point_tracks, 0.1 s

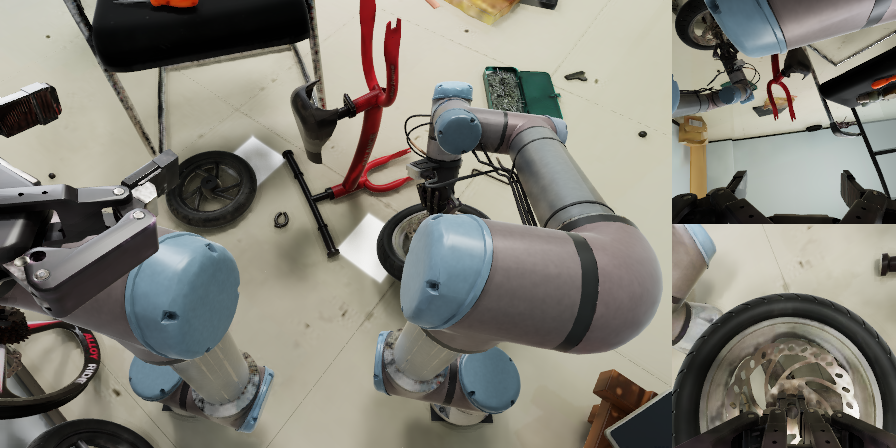R 240 -3 900, 2 85 52, -47 -45 76, 11. L -143 -61 238, 40 -61 68, -87 -49 8, 88. Camera 939, -1 -49 -87
0: (440.8, 177.3, 0.838)
1: (438.9, 225.5, 0.888)
2: (430.3, 219.7, 0.912)
10: (-116.5, 253.8, 0.156)
11: (46.4, 91.0, 0.242)
12: (184.3, 169.3, 0.234)

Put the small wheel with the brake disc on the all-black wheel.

0: (450.4, 173.1, 0.768)
1: (438.4, 222.2, 0.832)
2: (433.7, 217.1, 0.847)
10: (-276.7, 348.2, 0.126)
11: (13.6, 115.2, 0.203)
12: (144.9, 244.7, 0.187)
